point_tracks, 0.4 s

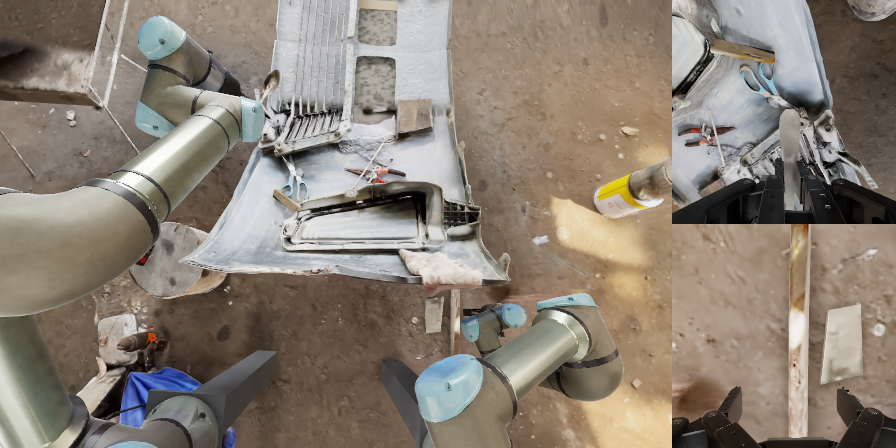R 576 363 1461, 0 21 98, -100 -6 1, 87. L -207 -279 911, 33 14 94, -84 -42 35, 14. Camera 1715, 0 -21 -98
0: (489.8, 314.0, 1.344)
1: (490.5, 314.0, 1.461)
2: (464.2, 312.2, 1.462)
10: (225.7, 91.3, 0.799)
11: (249.7, 112.1, 0.917)
12: (259.8, 116.2, 0.906)

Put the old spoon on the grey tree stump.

0: (489.7, 314.0, 1.344)
1: (490.5, 314.0, 1.461)
2: (464.1, 312.2, 1.462)
10: (217.8, 89.2, 0.793)
11: (245.8, 110.4, 0.909)
12: (251.8, 112.8, 0.901)
